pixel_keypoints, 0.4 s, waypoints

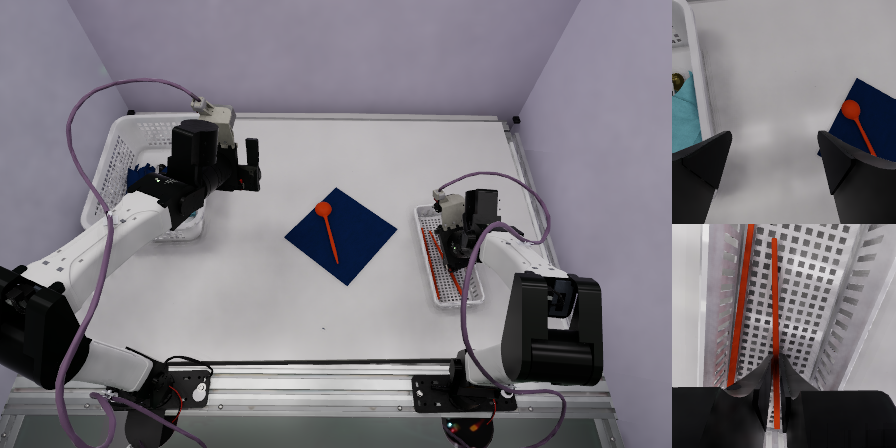R 258 85 944, -14 8 99, 95 -26 16, 5. L -206 -114 847, 16 -45 88, 99 10 -13, 86. Camera 869, 1 -52 -85

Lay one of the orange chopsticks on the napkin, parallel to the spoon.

R637528463608534468615531467 L377450500426421500378415500
